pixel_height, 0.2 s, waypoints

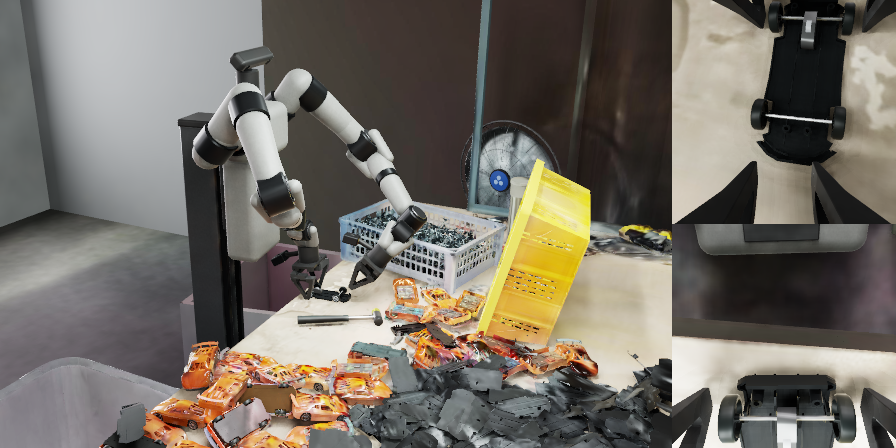R -66 852 1796, 9 100 -3, 36 0 93, 78. L 49 815 1755, -64 77 3, 22 15 96, 29. Camera 864, 0 34 94, 100 0 0

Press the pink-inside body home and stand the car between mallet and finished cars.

R313289014500499500502 L362276069511471491541
